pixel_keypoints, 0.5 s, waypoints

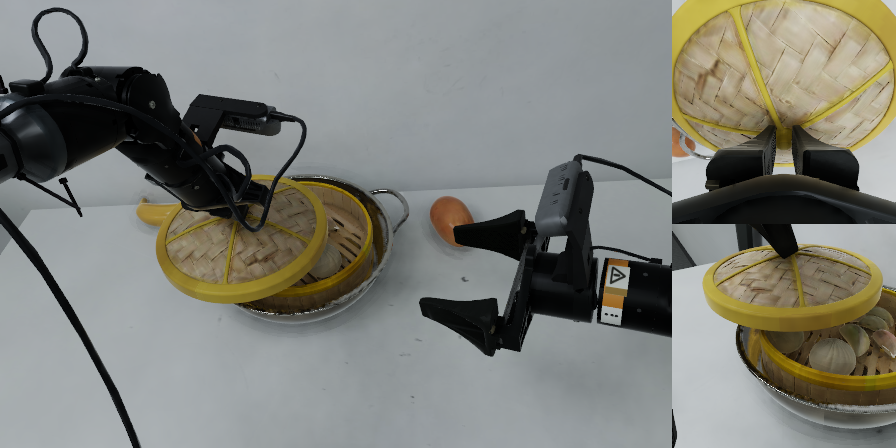R 116 45 471, -84 -9 53, 46 -63 62, 98. L -126 -19 577, 21 35 91, -94 -20 29, 13. Camera 551, -7 -72 -70

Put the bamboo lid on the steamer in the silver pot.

R748596500594636497632509503 L415385565443451550456456557
